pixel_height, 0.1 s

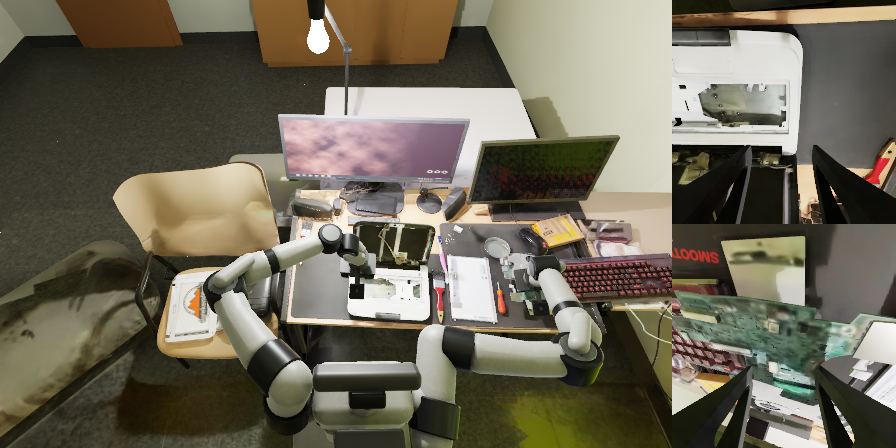R 617 1080 504, 36 90 24, -93 36 6, 50. L 52 1012 503, 1 100 5, -100 1 7, 48. Camera 1156, -1 82 57, 100 1 0

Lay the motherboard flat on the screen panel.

R531283078499500501488 L358275146500501499501
